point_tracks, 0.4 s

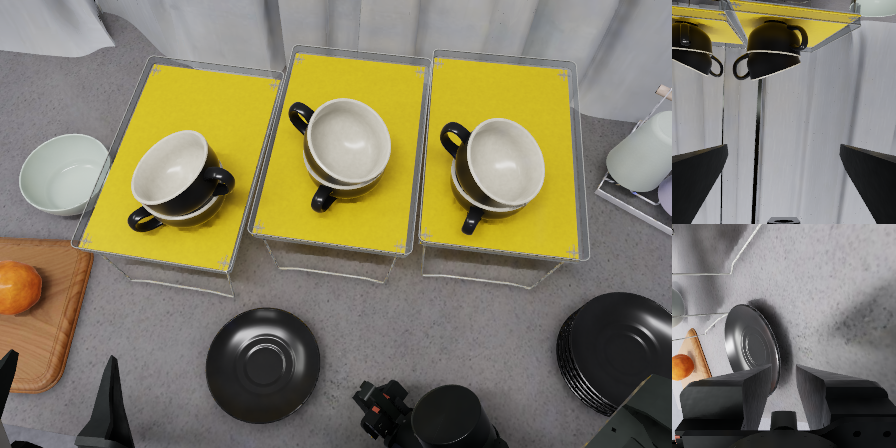R 37 213 641, -56 -10 82, 56 69 46, 21. L -236 123 458, 9 -83 54, -99 -3 11, 90. Camera 752, -2 -43 -90
0: (438.8, 447.1, 0.542)
1: (357.6, 393.0, 0.631)
2: (375.9, 411.6, 0.650)
10: (0.1, 529.2, 0.393)
11: (0.7, 364.8, 0.464)
12: (120.7, 372.2, 0.452)

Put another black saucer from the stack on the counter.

0: (483.8, 477.0, 0.503)
1: (428.3, 385.4, 0.606)
2: (434.1, 409.4, 0.620)
10: (0.0, 529.2, 0.393)
11: (0.6, 364.8, 0.464)
12: (120.6, 372.2, 0.452)
